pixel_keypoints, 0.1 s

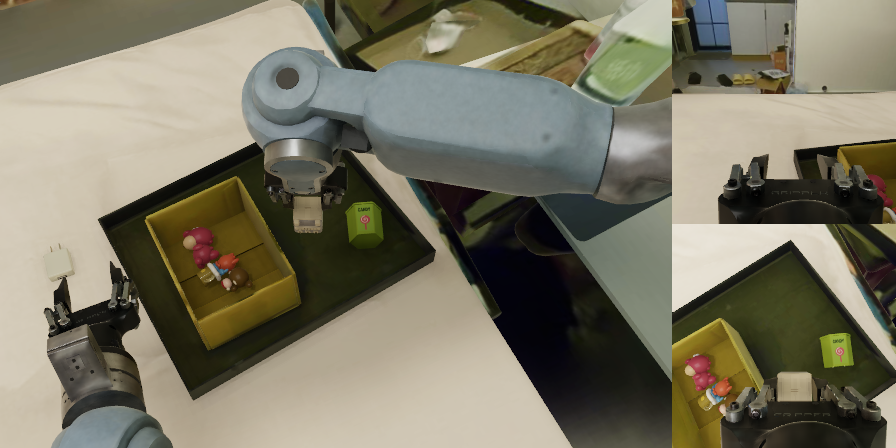R -35 -24 874, -1 27 96, 100 2 1, 35. L -298 61 831, -35 -49 79, 92 -33 20, 55. Camera 892, 0 -54 -84

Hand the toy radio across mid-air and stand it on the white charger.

R460425490455472492471471492 L287670499311559498246592499
